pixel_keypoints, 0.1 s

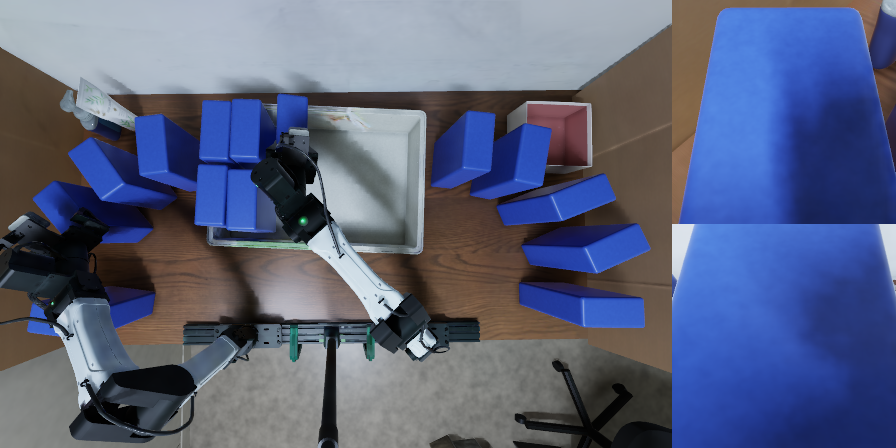R -107 -186 651, -11 -82 57, 98 2 21, 67. L -629 2 640, -57 -60 55, 75 -66 4, 93. Camera 867, 0 -6 -100

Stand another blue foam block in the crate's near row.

R457442515439386516471390513 L252551551269479550232527551
